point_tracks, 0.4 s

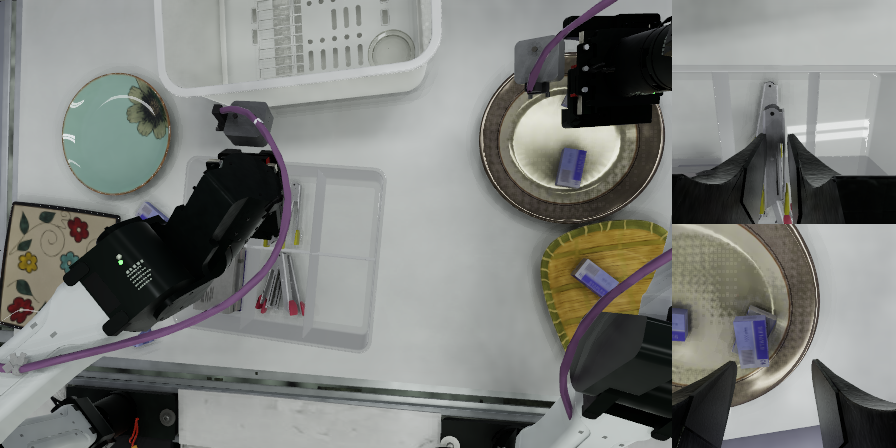R 310 -173 569, -17 -15 97, -6 -98 -16, 59. L -79 -38 628, 25 -50 83, 97 10 -23, 16. Camera 707, -20 -2 -98
0: (686.3, 60.7, 0.452)
1: (596.2, 112.9, 0.575)
2: (598.3, 43.9, 0.562)
10: (237.4, 244.1, 0.529)
11: (288.7, 196.3, 0.624)
12: (262.7, 193.9, 0.633)

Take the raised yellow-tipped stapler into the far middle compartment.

0: (685.8, 65.9, 0.453)
1: (596.7, 121.9, 0.575)
2: (595.9, 53.4, 0.565)
10: (238.5, 243.7, 0.536)
11: (280.5, 197.4, 0.636)
12: (266.1, 196.1, 0.640)
